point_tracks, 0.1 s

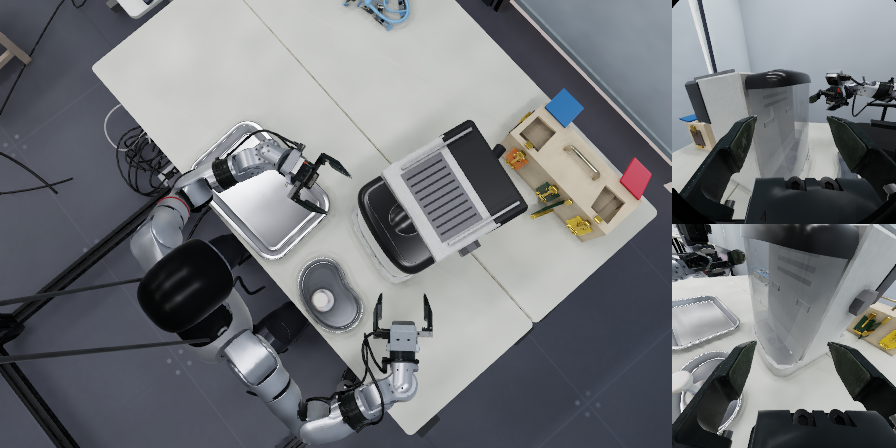R 133 148 1171, 5 -93 37, 99 1 -12, 81. L 0 -61 1167, 80 49 -34, -53 84 -5, 81. Camera 1356, 0 -15 -99
0: (402.4, 360.1, 1.127)
1: (377.5, 298.2, 1.177)
2: (428.6, 299.4, 1.165)
10: (288.6, 165.5, 1.208)
11: (322.2, 214.6, 1.164)
12: (349.4, 171.6, 1.170)

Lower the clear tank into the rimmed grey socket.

0: (402.1, 359.8, 1.128)
1: (375.9, 298.5, 1.179)
2: (427.4, 299.0, 1.169)
10: (288.9, 165.3, 1.206)
11: (321.8, 214.7, 1.161)
12: (349.6, 171.5, 1.166)
